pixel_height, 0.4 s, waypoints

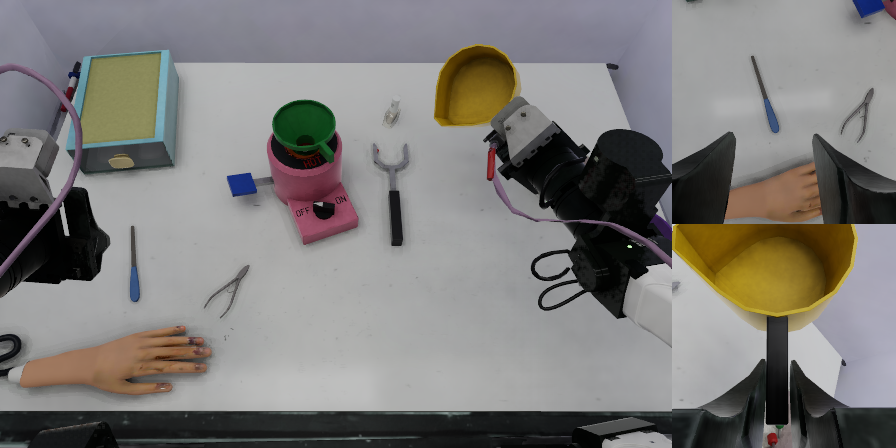R 253 503 439, -31 17 93, 65 -68 34, 14. L -305 508 281, 6 58 81, 100 1 -8, 54. Camera 727, 0 86 51, 100 -1 0

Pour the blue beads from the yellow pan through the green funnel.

R517155182471510533486 L078236219500500500501
